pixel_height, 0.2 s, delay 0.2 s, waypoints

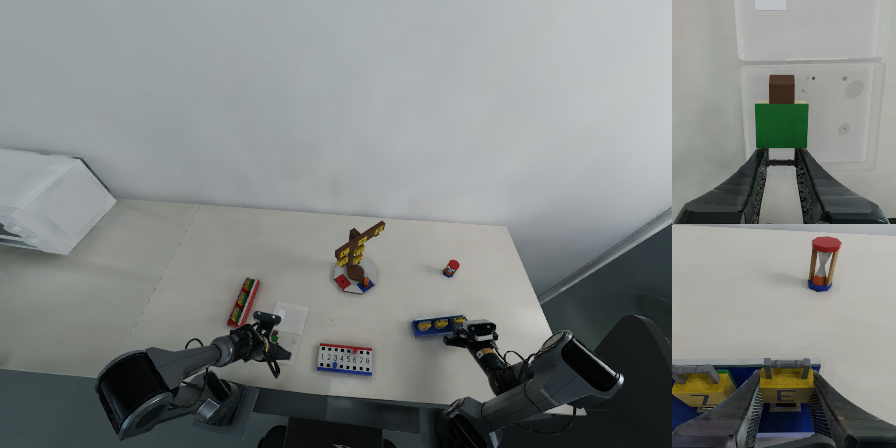R 423 872 302, -10 50 86, 99 2 11, 34. L -186 879 212, 2 99 16, 97 2 -23, 25. Camera 917, 2 78 63, 100 -2 0

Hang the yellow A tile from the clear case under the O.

R457323038499500499513 L285348108487467470490
